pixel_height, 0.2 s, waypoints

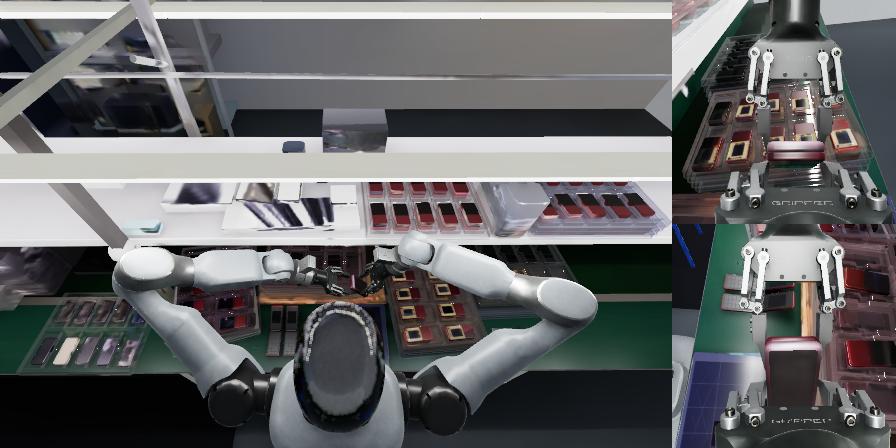R 90 960 504, -48 88 8, -3 -11 99, 53. L 66 955 503, 83 55 9, 4 10 -99, 53. Camera 1282, 0 77 63, 100 0 0

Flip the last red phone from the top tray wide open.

R362284341501500519484 L351284338502503488484
